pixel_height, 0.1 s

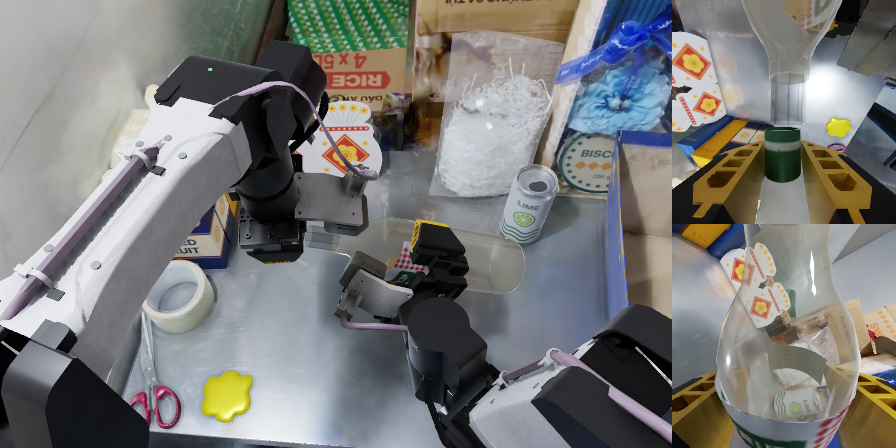R 48 559 365, -11 9 99, 43 -90 13, 74. L -102 493 351, -4 98 20, 2 20 -98, 32. Camera 696, -6 81 59, 100 8 0

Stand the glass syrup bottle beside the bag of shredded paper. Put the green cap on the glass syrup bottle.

R405249137500498501459 L283238207496504493468
